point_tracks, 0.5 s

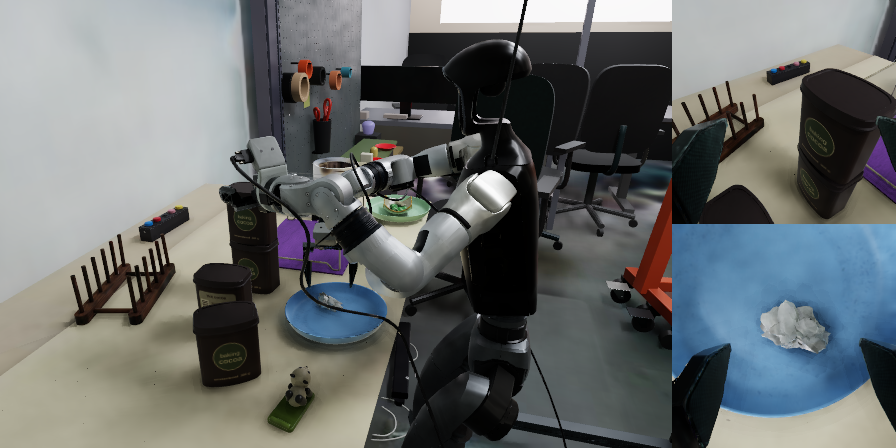R -12 115 910, -4 99 -13, -100 -3 9, 76. L -156 -63 806, -57 -13 81, 81 -24 53, 85. Camera 506, 0 -92 -38
0: (332.4, 221.9, 0.926)
1: (354.3, 283.1, 0.906)
2: (305.9, 281.3, 0.915)
10: (278.8, 192.7, 0.709)
11: (272.9, 182.1, 0.834)
12: (218.0, 193.9, 0.778)

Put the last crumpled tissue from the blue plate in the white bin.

0: (331.7, 234.1, 0.925)
1: (353.5, 295.8, 0.905)
2: (304.9, 293.7, 0.915)
10: (278.9, 192.8, 0.709)
11: (273.0, 182.0, 0.834)
12: (218.1, 193.8, 0.778)
